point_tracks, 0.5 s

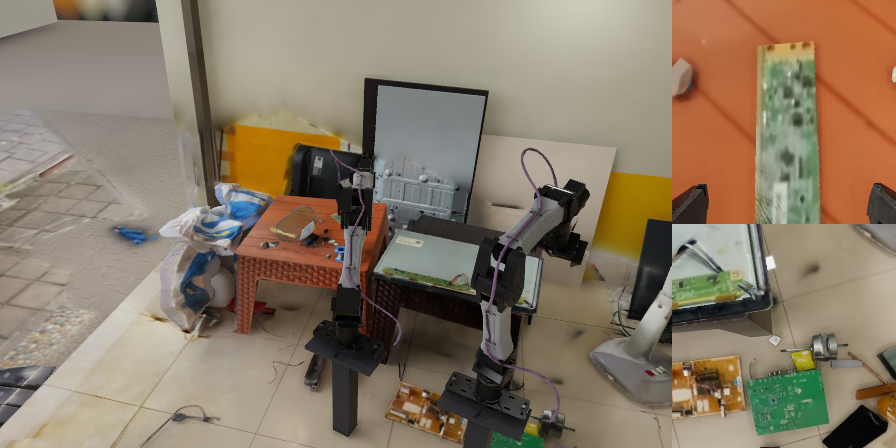R 562 87 1434, 24 57 79, 86 26 -45, 90. L 42 -52 2061, -33 42 85, 85 -27 46, 62. Camera 1039, 0 -87 -49
0: (556.5, 231.9, 1.340)
1: (531.7, 251.7, 1.459)
2: (575.4, 263.8, 1.410)
10: (359.0, 195.1, 1.960)
11: (356.5, 207.3, 2.080)
12: (338.1, 213.0, 2.042)

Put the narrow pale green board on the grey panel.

10: (357.4, 204.6, 1.987)
11: (356.1, 217.9, 2.105)
12: (337.9, 223.7, 2.068)
